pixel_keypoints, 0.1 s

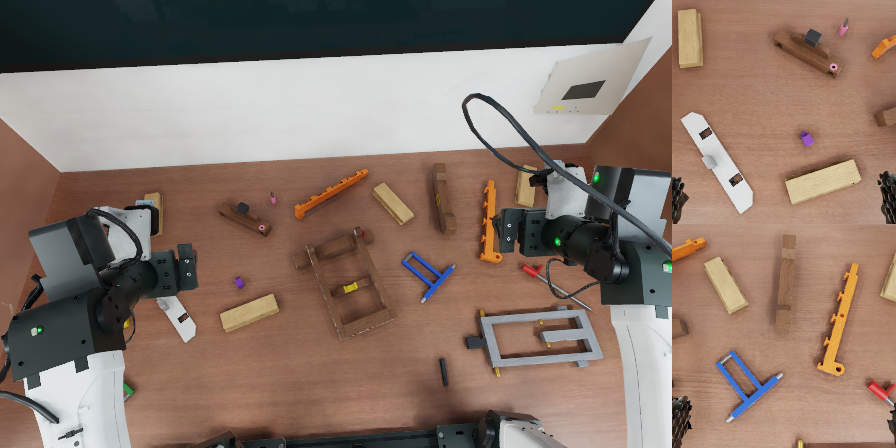R 316 -6 594, -3 -22 97, 100 -6 1, 91. L -281 56 581, -6 -18 98, 100 -8 4, 91. Camera 865, -1 -48 -88

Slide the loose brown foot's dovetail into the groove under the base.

R701526532618528506671489539 L305623488390597468329564506
